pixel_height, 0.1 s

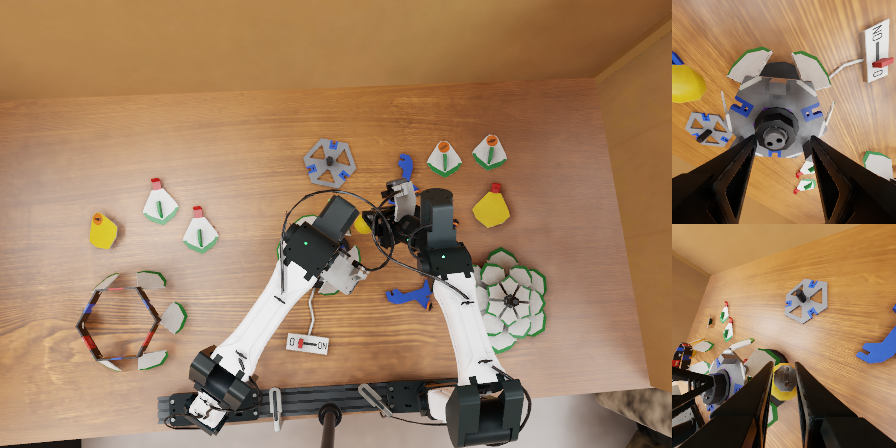R 89 968 143, -62 66 42, 78 52 34, 21. L -33 955 53, -2 100 1, -55 -1 -84, 56. Camera 1115, 1 99 12, 100 -1 0

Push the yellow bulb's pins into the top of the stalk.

R381222191472518532479 L317253183506500496499
